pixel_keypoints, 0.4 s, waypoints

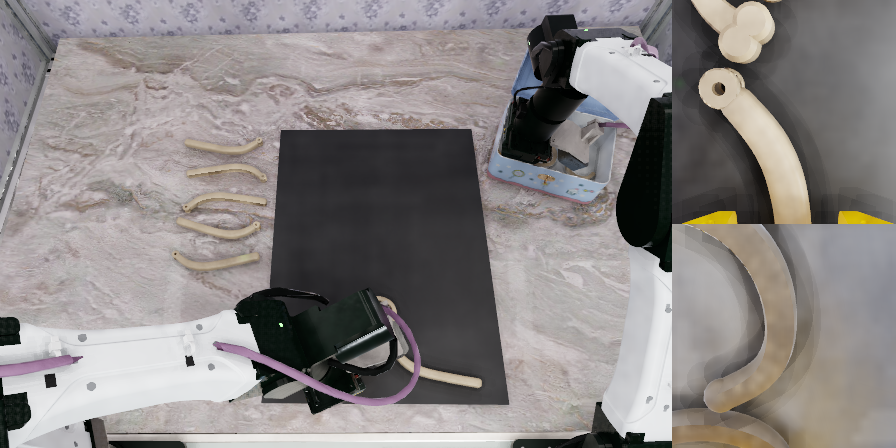R 285 -112 816, -10 38 92, -24 89 -40, 7. L 7 190 663, 29 33 90, 37 83 -42, 31. Camera 704, -2 -44 -90

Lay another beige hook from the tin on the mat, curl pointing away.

R717313454681374460679390463 L466681448515718453497658456
